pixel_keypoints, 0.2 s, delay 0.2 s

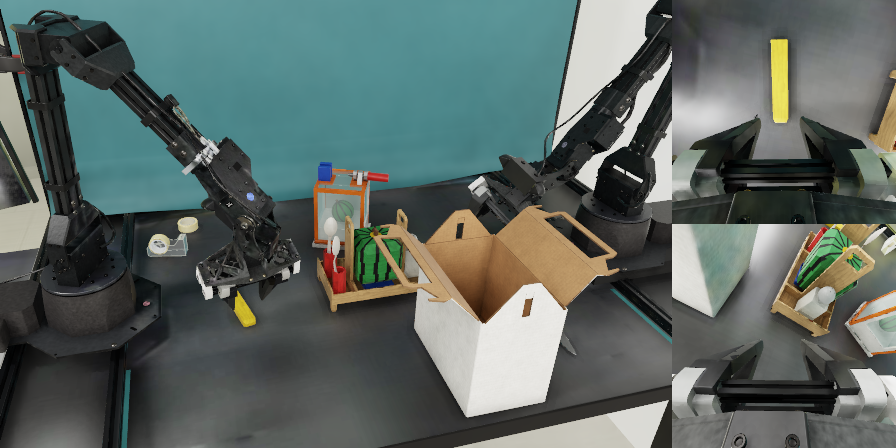R 238 33 1032, -74 66 13, -56 -71 44, 43. L -144 118 949, -17 64 75, 88 -23 40, 45. Camera 627, 0 -87 -49

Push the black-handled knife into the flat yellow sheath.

R702452487673552494642516482 L416541500431599501391618499
